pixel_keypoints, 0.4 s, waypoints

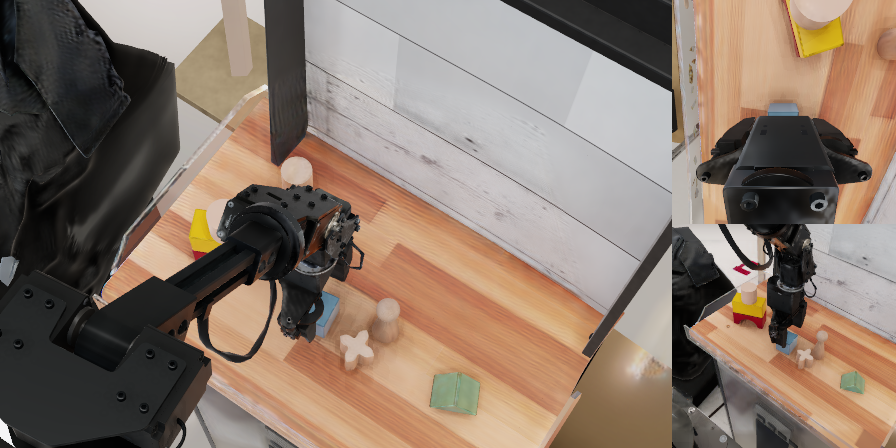R -16 62 880, 1 43 90, 44 -81 38, 55. Camera 869, 0 -43 -90

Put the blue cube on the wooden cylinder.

R477541531459684525499569527
